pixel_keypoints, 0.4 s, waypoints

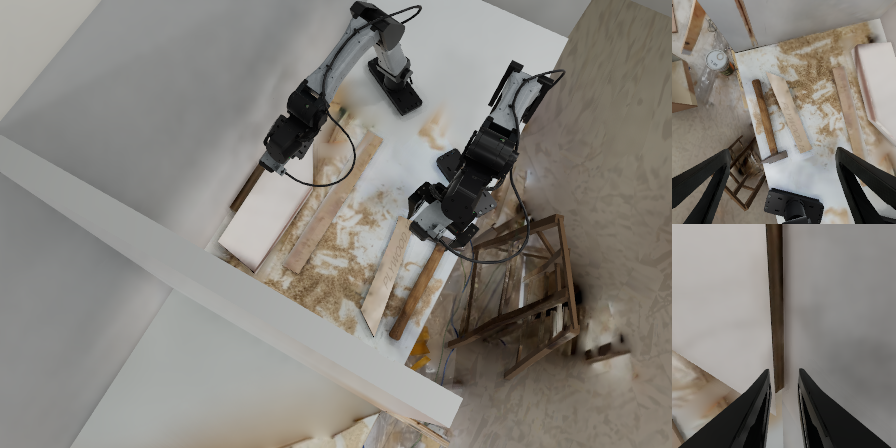R -145 -200 1378, -44 11 89, -78 -55 -31, 28. L 197 14 1127, -34 58 74, -73 -66 18, 98. Camera 1394, 0 -31 -95

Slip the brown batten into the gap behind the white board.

R461366502450390501437377503 L623457500573482500615538500
